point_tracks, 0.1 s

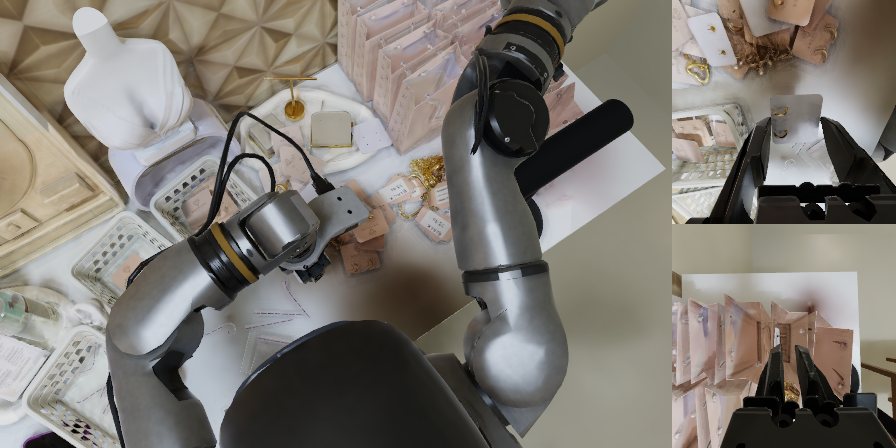R 262 -212 662, 41 8 91, 53 79 -30, 11. L -39 45 680, 7 25 97, 59 77 -24, 44. Camera 743, 0 -34 -94
0: (536.2, 16.2, 0.553)
1: (533.4, 49.1, 0.667)
2: (549.4, 66.2, 0.658)
10: (292.2, 238.1, 0.565)
11: (320.3, 278.2, 0.673)
12: (292.2, 239.4, 0.688)

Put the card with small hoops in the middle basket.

0: (536.3, 16.3, 0.553)
1: (533.8, 49.4, 0.667)
2: (549.3, 66.1, 0.658)
10: (247.7, 209.8, 0.542)
11: (294.9, 246.9, 0.651)
12: (266.1, 211.2, 0.666)
